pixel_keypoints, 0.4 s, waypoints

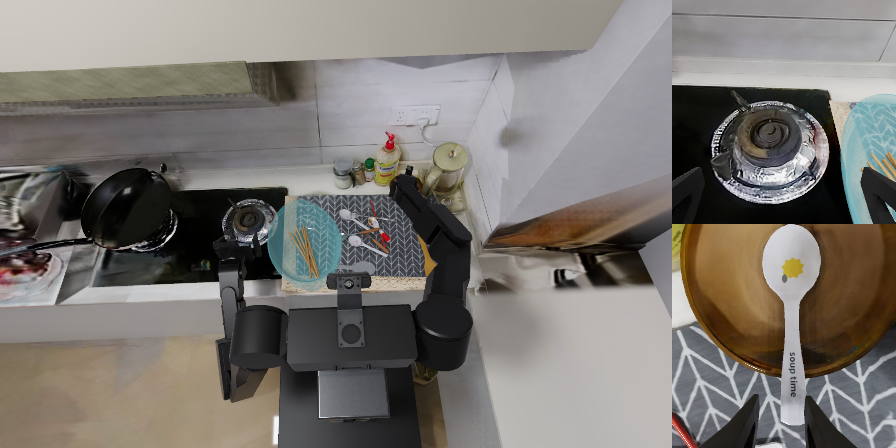R 263 -98 1462, 8 28 96, 96 25 -15, 27. L -322 43 1238, -3 -64 77, 100 -7 -2, 99. Camera 1298, -2 -48 -88

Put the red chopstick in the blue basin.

R561442464549458466565460469 L399556500
